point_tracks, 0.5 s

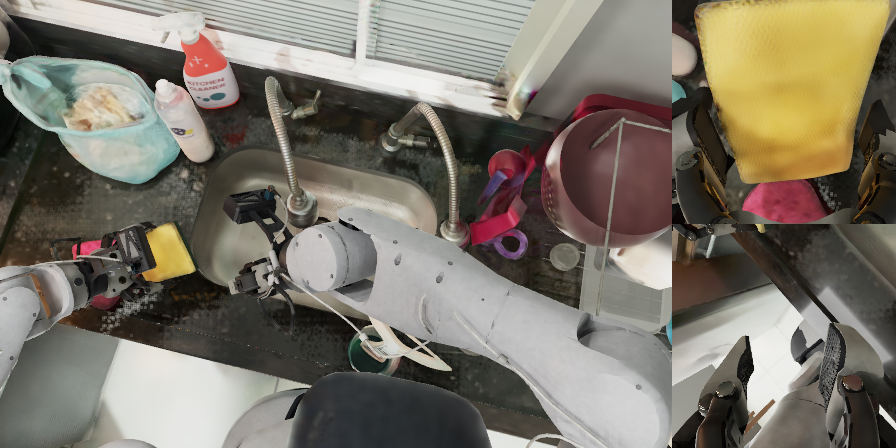R -134 89 876, -60 22 76, 74 -19 64, 48. L -299 52 983, 63 -26 73, 36 93 3, 92. Camera 1094, 0 -25 -97
0: (290.5, 269.6, 0.784)
1: (228.1, 288.4, 0.854)
2: (266.0, 276.9, 0.898)
10: (94.6, 278.2, 0.895)
11: (172.5, 285.4, 0.984)
12: (148.2, 224.0, 0.981)

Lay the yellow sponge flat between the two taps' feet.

0: (290.7, 269.6, 0.784)
1: (228.0, 288.5, 0.854)
2: (266.3, 276.8, 0.898)
10: (121.4, 290.6, 0.895)
11: (196.6, 290.4, 0.973)
12: (187.3, 248.6, 0.963)
